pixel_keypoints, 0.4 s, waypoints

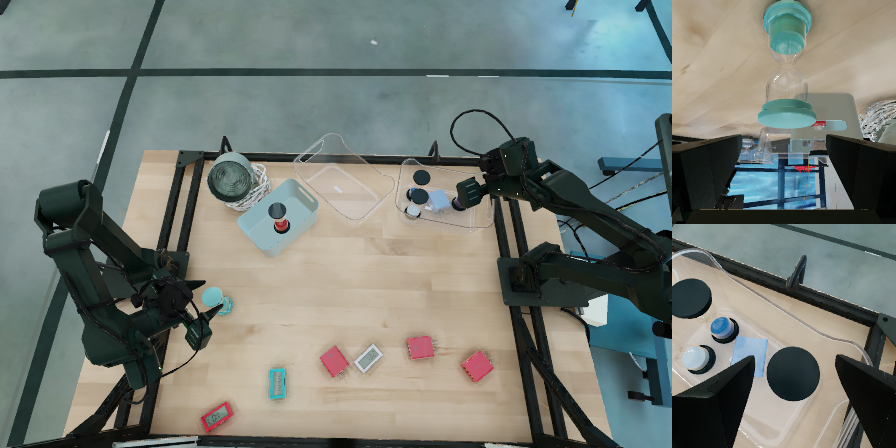R 357 -109 930, -26 -19 95, 92 -36 18, 60. L -285 162 818, 59 -23 77, -67 -67 31, 68. Camera 935, 1 -41 -91

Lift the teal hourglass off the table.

R672443500624446499653428501 L344669573369604562398637572
